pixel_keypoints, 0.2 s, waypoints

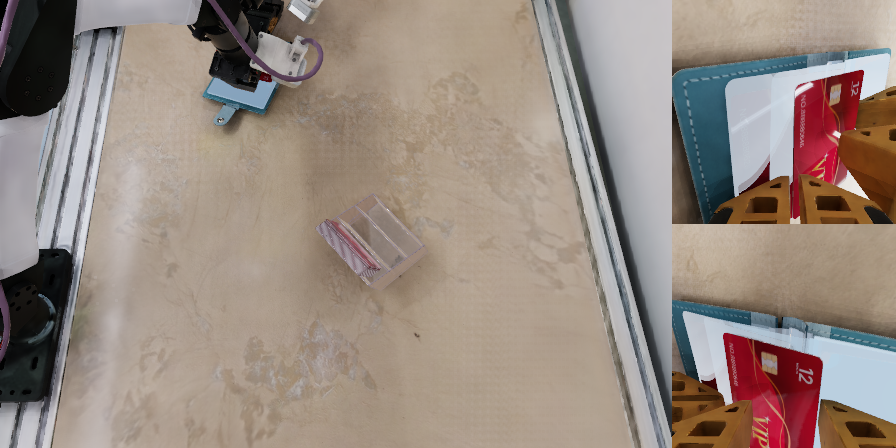R -131 -247 932, 10 10 99, -27 96 -7, 30. L -133 -296 962, -19 92 35, -19 32 -93, 0. Camera 753, 1 -44 -90

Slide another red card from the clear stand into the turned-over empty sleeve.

R394218505420240504412288504 L430125499417229502421228502
